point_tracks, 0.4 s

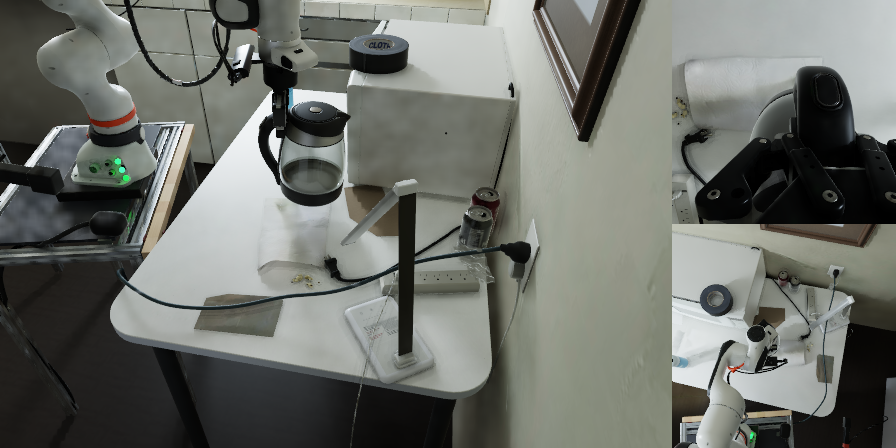R -129 -222 1125, -7 76 65, -1 -65 76, 41. Camera 795, 0 -76 -64
0: (280.7, 80.0, 1.047)
1: (279.9, 135.6, 1.102)
2: (281.9, 122.5, 1.148)

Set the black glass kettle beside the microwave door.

0: (258.4, 52.2, 1.106)
1: (263.2, 102.6, 1.176)
2: (263.5, 98.7, 1.192)
